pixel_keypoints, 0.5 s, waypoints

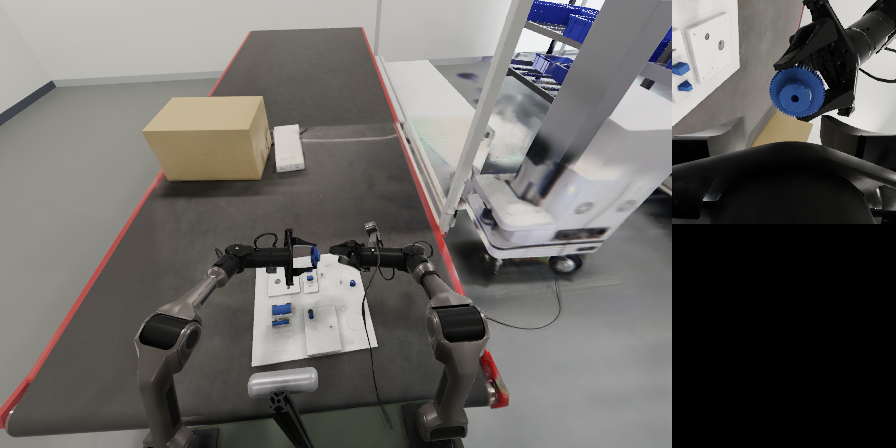R 5 93 876, -92 5 38, -36 -49 -80, 63. L -72 98 888, 89 3 45, 4 99 -14, 60. Camera 925, -2 -69 -72

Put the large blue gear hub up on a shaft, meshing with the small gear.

R537538493500544490492530472 L439547493481549487479530482
